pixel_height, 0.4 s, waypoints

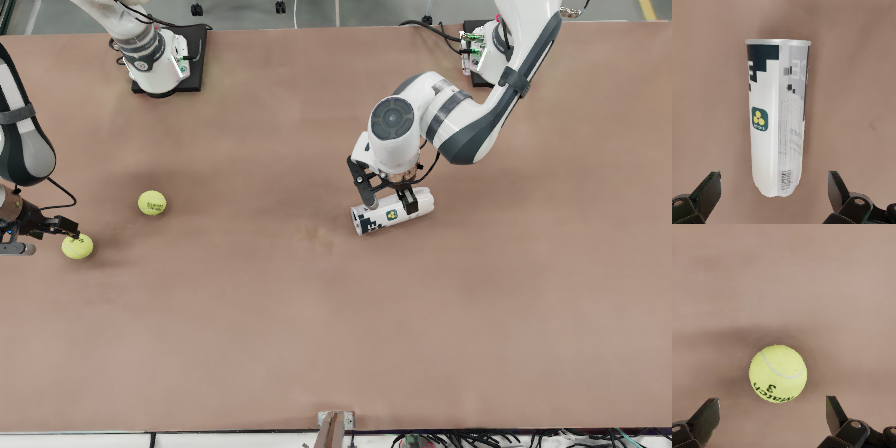R -703 924 307, 0 100 0, -100 0 -1, 85. L 136 877 398, 17 98 8, -37 -1 93, 85. Camera 1031, -2 94 34, 100 2 0

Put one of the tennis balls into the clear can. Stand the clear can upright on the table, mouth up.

R059236107500500500500 L396194148499507499500
